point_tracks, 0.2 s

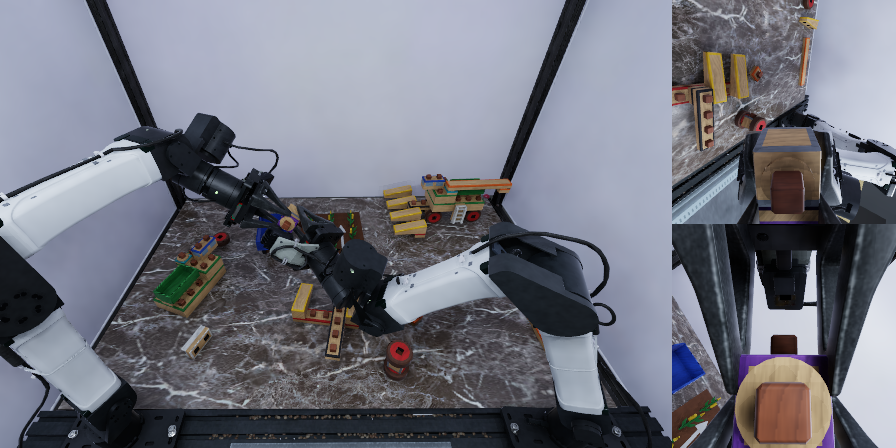R -78 -11 607, -53 -71 46, 53 -70 -48, 42. L -103 -11 580, 84 45 30, 54 -69 -48, 30. Camera 660, -1 -76 -65
0: (328.1, 265.6, 0.552)
1: (289.5, 229.5, 0.622)
2: (304.1, 207.2, 0.592)
10: (220.9, 187.5, 0.544)
11: (287.6, 208.6, 0.568)
12: (275.6, 227.3, 0.592)

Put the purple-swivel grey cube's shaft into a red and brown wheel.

0: (329.2, 266.8, 0.551)
1: (290.2, 230.9, 0.621)
2: (305.3, 208.0, 0.591)
10: (220.8, 187.1, 0.544)
11: (283.8, 213.9, 0.575)
12: (279.0, 221.4, 0.584)
